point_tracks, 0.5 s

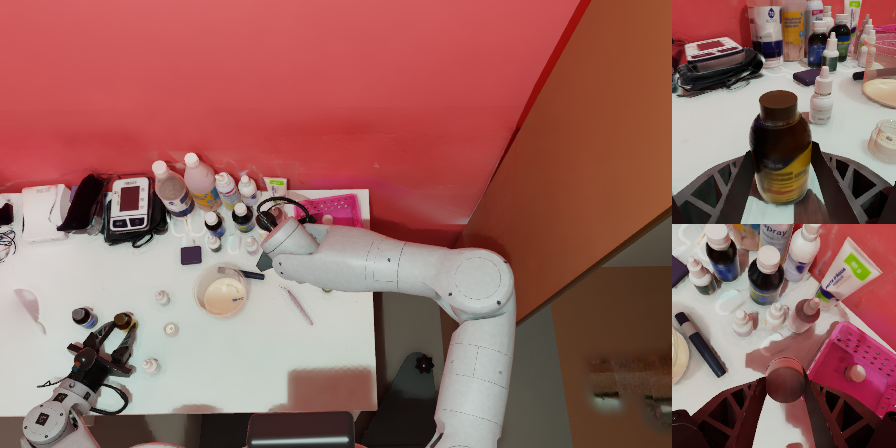R -118 31 1239, -18 -5 98, 73 -68 10, 27. L -473 223 1288, 34 -71 62, 93 33 -13, 40. Camera 1310, 1 -38 -92
0: (286.8, 243.1, 1.121)
1: (273.0, 246.1, 1.237)
2: (289.3, 231.2, 1.242)
10: (92.2, 369.9, 1.213)
11: (136.6, 328.4, 1.284)
12: (112.7, 318.8, 1.292)

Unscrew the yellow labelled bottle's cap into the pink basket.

0: (307.2, 235.3, 1.138)
1: (298.1, 234.6, 1.256)
2: (306.2, 230.3, 1.258)
10: (78.9, 374.2, 1.165)
11: (128.9, 332.1, 1.235)
12: (97.9, 319.6, 1.245)
